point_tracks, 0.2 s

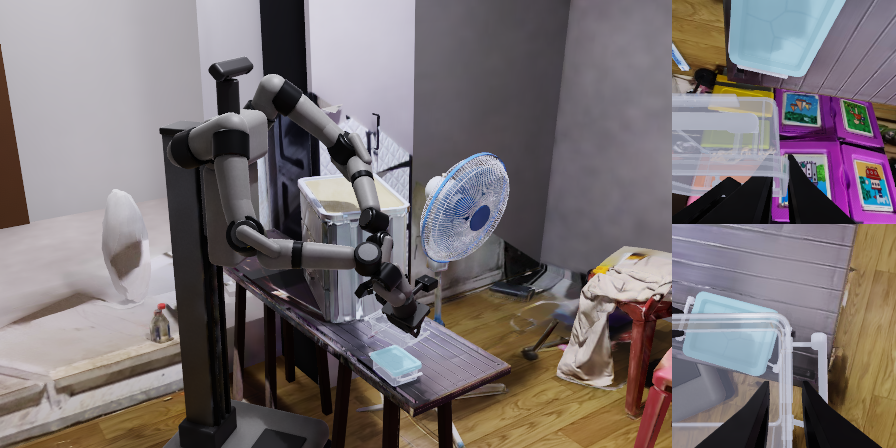R 187 262 1658, 27 70 66, 72 30 -62, 20. L 164 232 1739, 38 93 -4, 68 -24 69, 9. Camera 993, 0 -94 -34
0: (402.5, 300.8, 1.579)
1: (406.2, 328.1, 1.671)
2: (419.3, 334.8, 1.646)
10: (382.3, 270.9, 1.744)
11: (403.5, 312.5, 1.749)
12: (396.5, 316.4, 1.729)

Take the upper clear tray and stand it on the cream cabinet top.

0: (401.2, 297.6, 1.570)
1: (404.9, 325.2, 1.662)
2: (418.4, 332.0, 1.637)
10: (382.3, 270.9, 1.744)
11: (402.4, 313.1, 1.746)
12: (397.6, 315.8, 1.732)
